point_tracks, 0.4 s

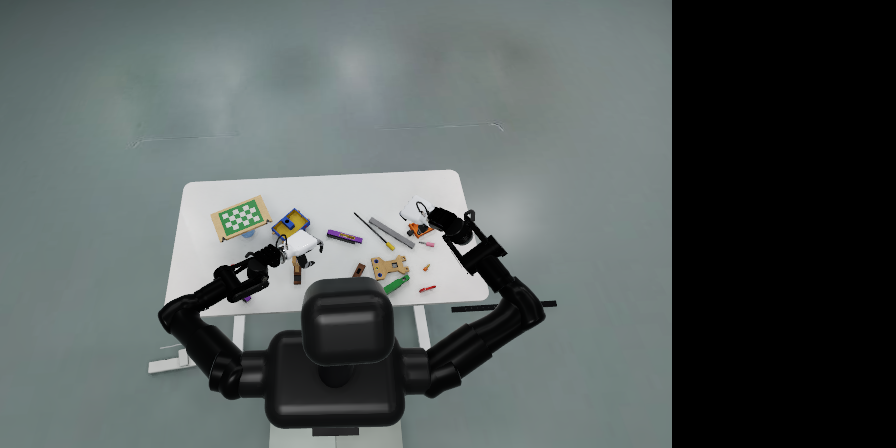R 249 6 1190, -14 55 82, -59 -71 38, 52, tips -45 113 187, -44 183 203, -49 123 148, -68 130 138, -88 137 128. L -65 111 1246, 56 54 62, 53 -82 23, 36, tips 36 107 189, 39 180 200, 43 125 148, 65 130 140, 85 134 133. Camera 1309, 0 -47 -88
0: (424.8, 203.9, 1.091)
1: (419.9, 234.0, 1.176)
2: (405.1, 218.0, 1.204)
3: (-0.045, 0.113, 0.187)
4: (-0.044, 0.183, 0.203)
5: (-0.049, 0.123, 0.148)
6: (-0.068, 0.130, 0.138)
7: (-0.088, 0.137, 0.128)
10: (294.8, 238.4, 1.171)
11: (321.5, 249.8, 1.253)
12: (312.6, 263.6, 1.240)
13: (0.036, 0.107, 0.189)
14: (0.039, 0.180, 0.200)
15: (0.043, 0.125, 0.148)
16: (0.065, 0.130, 0.140)
17: (0.085, 0.134, 0.133)

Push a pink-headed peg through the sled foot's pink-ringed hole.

0: (424.8, 203.9, 1.091)
1: (419.7, 233.8, 1.176)
2: (405.3, 218.3, 1.204)
3: (-0.045, 0.112, 0.187)
10: (306.4, 250.5, 1.195)
11: (327.4, 262.9, 1.285)
12: (317.4, 274.6, 1.273)
13: (0.036, 0.106, 0.189)
